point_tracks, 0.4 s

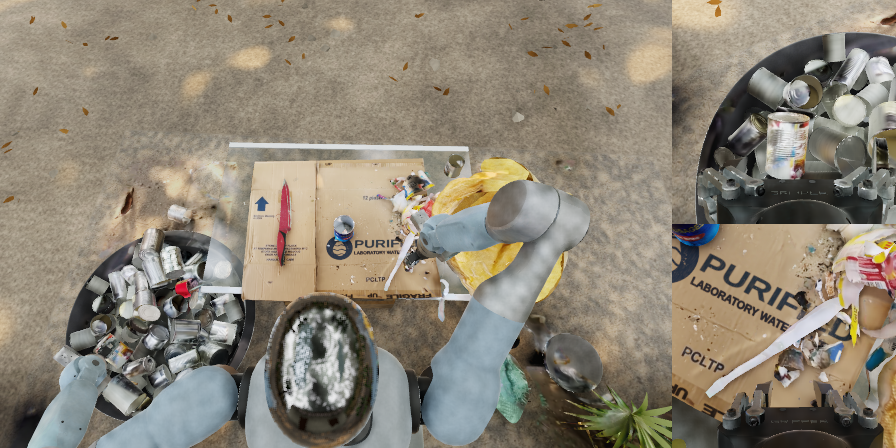R 247 118 1241, -4 33 94, 88 -43 18, 46. L -737 413 1251, -38 12 92, 57 -75 33, 97. Camera 1692, -2 -44 -90
0: (424.1, 251.5, 1.128)
1: (405.8, 266.4, 1.235)
2: (423.6, 256.9, 1.247)
10: (95.9, 362.4, 1.141)
11: (116.8, 339.0, 1.271)
12: (88.2, 370.9, 1.231)

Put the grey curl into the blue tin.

0: (424.0, 251.5, 1.128)
1: (405.9, 266.3, 1.235)
2: (423.4, 257.0, 1.247)
10: (92.7, 362.9, 1.135)
11: (113.7, 339.4, 1.265)
12: (84.3, 371.4, 1.224)
